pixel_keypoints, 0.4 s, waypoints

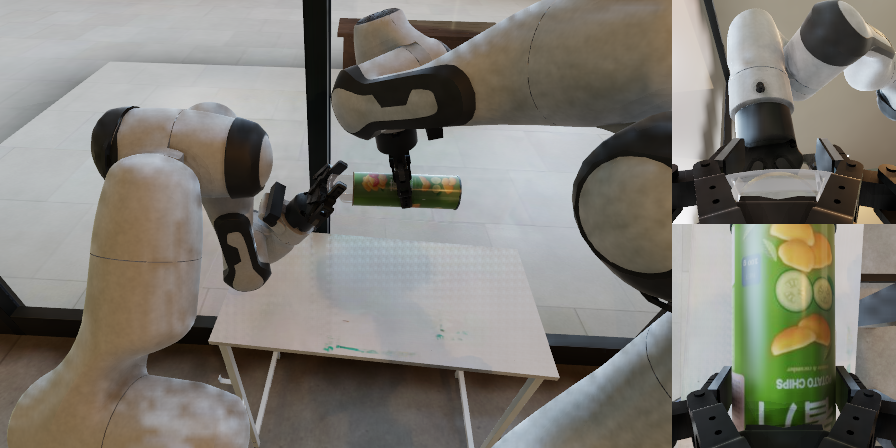R 138 -67 794, 23 74 63, -5 66 -75, 66. L 7 -91 773, 58 -49 -65, -5 77 -63, 52. Camera 829, 1 -74 -67

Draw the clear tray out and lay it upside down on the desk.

R560374500567440482569462520 L447477499477449502479413497
